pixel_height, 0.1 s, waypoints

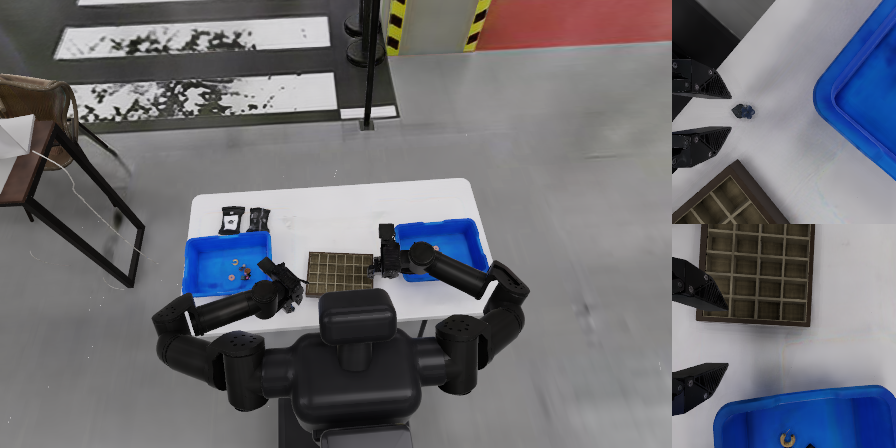R 159 1331 552, 0 99 16, 100 0 1, 57. L -155 1384 460, -1 100 0, 69 0 72, 30. Camera 1437, 0 87 50, 100 0 0

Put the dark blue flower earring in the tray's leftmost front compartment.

R399268120500501499499 L293306053500502499499
